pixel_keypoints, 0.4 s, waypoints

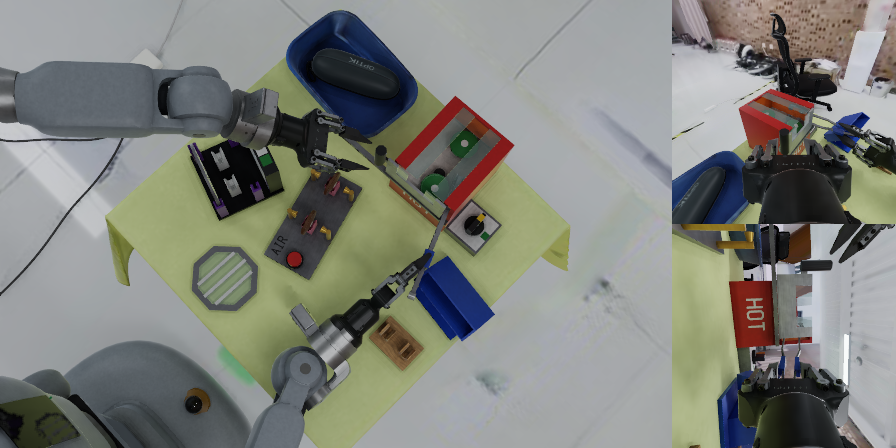R 152 59 1369, 74 -68 4, -5 -11 -99, 34. L 47 -114 1303, 84 20 50, -11 97 -21, 43. Camera 1448, 0 -22 -98

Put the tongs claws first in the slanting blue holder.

R537622500587552496589549505 L466368500527426500531367500
